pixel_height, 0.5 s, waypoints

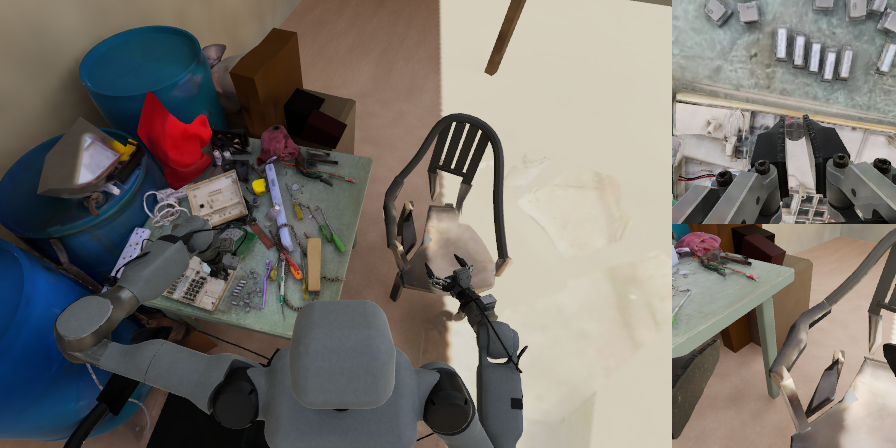R 317 1026 513, -28 27 92, 95 -2 30, 100. L -406 1156 511, -1 100 -1, -4 -1 -100, 11. Camera 1207, -1 85 53, 100 1 0

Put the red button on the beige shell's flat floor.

L213282047501504500489
